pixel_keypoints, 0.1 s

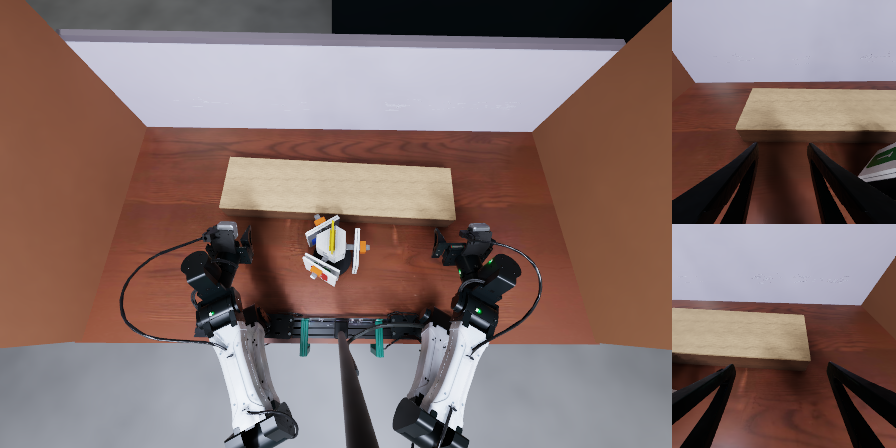R 328 22 722, -1 -75 67, 100 -2 -1, 98. L -266 16 721, 4 -75 66, 100 5 -1, 49. Camera 896, 1 -34 -94

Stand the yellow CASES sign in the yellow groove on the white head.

R634571509598514508644516508 L390564500417510500391508500
